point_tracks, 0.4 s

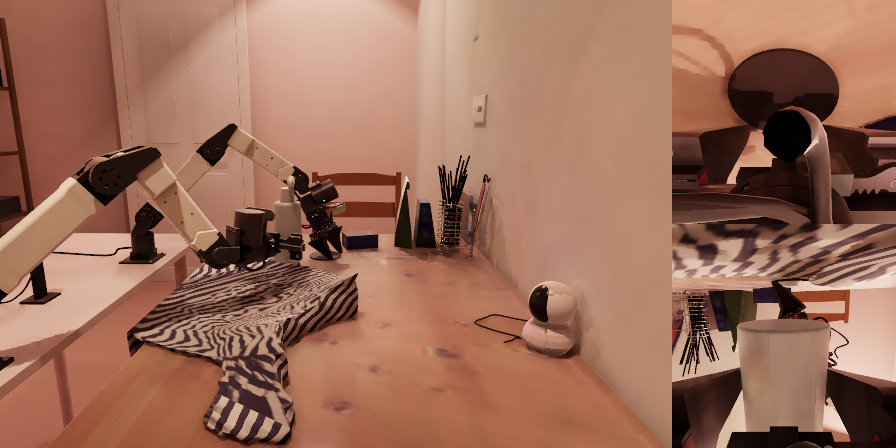R -117 42 1116, 41 -9 91, -91 -10 40, 70. L -4 87 1352, 45 89 1, 38 -20 90, 70. Camera 394, -1 -98 -22
0: (260.5, 248.2, 1.007)
1: (304.3, 243.4, 1.098)
2: (272.4, 239.2, 1.134)
10: (316.3, 217.1, 1.351)
11: (340.2, 249.4, 1.393)
12: (328.5, 257.4, 1.311)

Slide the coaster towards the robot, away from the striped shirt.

0: (260.5, 248.2, 1.007)
1: (296.9, 242.4, 1.106)
2: (279.5, 240.1, 1.126)
10: (306.1, 214.6, 1.391)
11: (328.2, 247.8, 1.428)
12: (312.5, 254.8, 1.351)
